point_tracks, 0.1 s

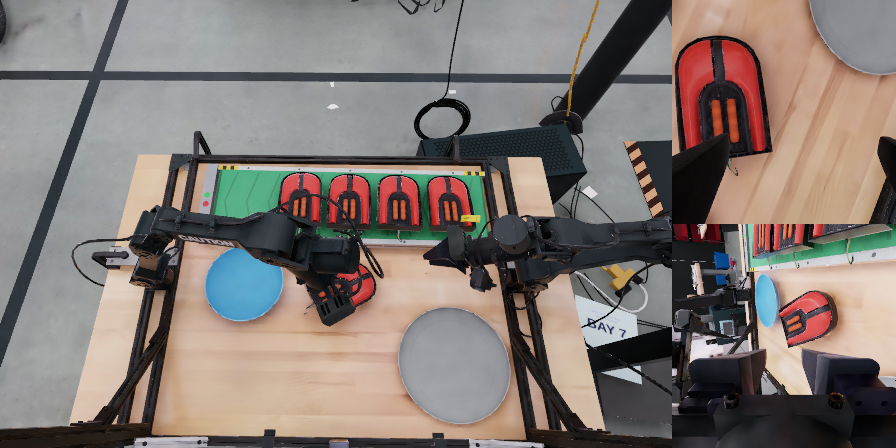R 206 74 878, -86 19 47, 50 36 78, 36. L 2 134 817, 40 47 79, 36 71 -60, 79. Camera 1034, 0 -41 -91
0: (489.5, 249.4, 0.822)
1: (427.4, 254.5, 0.856)
2: (435.7, 262.2, 0.900)
10: (310.2, 267.9, 0.722)
11: (346.1, 311.5, 0.787)
12: (328.5, 271.4, 0.847)

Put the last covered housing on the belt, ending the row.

10: (308.5, 276.2, 0.737)
11: (343.5, 316.0, 0.807)
12: (332.4, 271.7, 0.860)
